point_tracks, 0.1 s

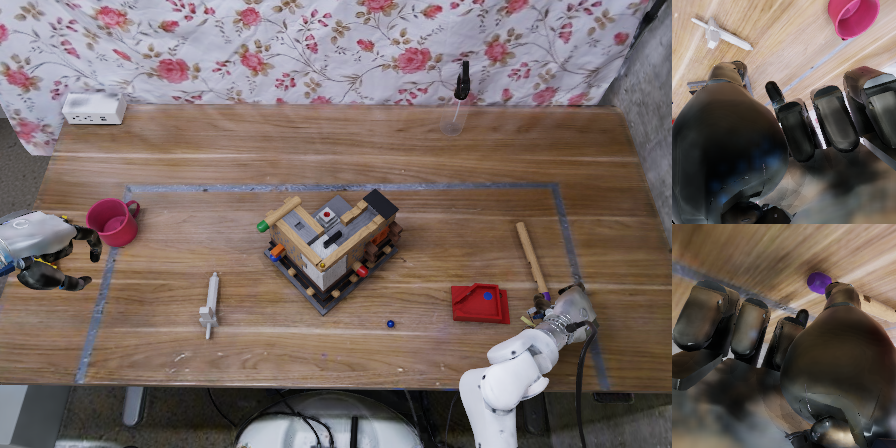R 450 149 1068, 1 -12 99, -99 17 3, 31, tips 1 -151 239, 2 -191 240, 9 -150 145, 31 -152 139, 49 -153 126. L -402 74 838, 25 49 83, 8 -87 49, 27, tips -33 153 225, -31 189 223, -17 159 128, 3 163 122, 21 171 111. Camera 1041, 0 -49 -87
0: (578.1, 312.2, 0.949)
1: (563.7, 293.2, 1.067)
2: (539.5, 297.2, 1.068)
3: (0.001, -0.151, 0.239)
4: (0.002, -0.191, 0.240)
5: (0.009, -0.150, 0.145)
6: (0.031, -0.152, 0.139)
7: (0.049, -0.153, 0.126)
10: (35.8, 234.4, 0.738)
11: (94.7, 256.2, 0.849)
12: (85.7, 282.2, 0.827)
13: (-0.033, 0.153, 0.225)
14: (-0.031, 0.189, 0.223)
15: (-0.017, 0.159, 0.128)
16: (0.003, 0.163, 0.122)
17: (0.021, 0.171, 0.111)

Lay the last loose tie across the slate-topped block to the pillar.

0: (574.4, 312.0, 0.960)
1: (560.7, 293.4, 1.079)
2: (536.1, 297.4, 1.080)
10: (35.8, 234.3, 0.738)
11: (94.9, 255.5, 0.850)
12: (85.5, 282.9, 0.826)
14: (-0.031, 0.188, 0.223)
